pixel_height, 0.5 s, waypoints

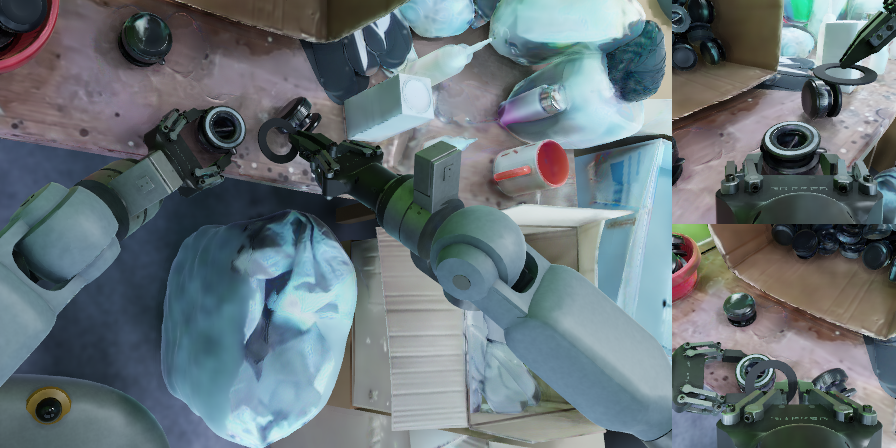R 415 749 233, -30 78 55, 88 1 47, 11. L 343 843 250, 70 44 56, 62 0 -78, 61. Camera 858, 53 84 14, 85 -53 0

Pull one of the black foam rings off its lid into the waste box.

R298135112502500500489 L217133015500500500459
